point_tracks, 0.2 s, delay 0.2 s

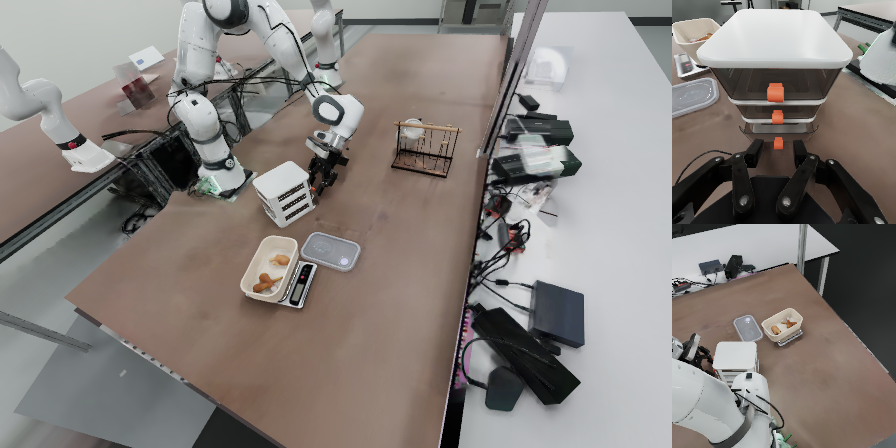R -90 -141 1074, -45 81 37, -60 -59 55, 48. Camera 744, -10 -64 -76
0: (326.8, 162.3, 1.029)
1: (318.4, 193.4, 1.056)
2: (309.1, 184.7, 1.093)

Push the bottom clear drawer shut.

0: (320.8, 163.1, 1.022)
1: (313.7, 194.9, 1.046)
2: (304.0, 186.6, 1.084)
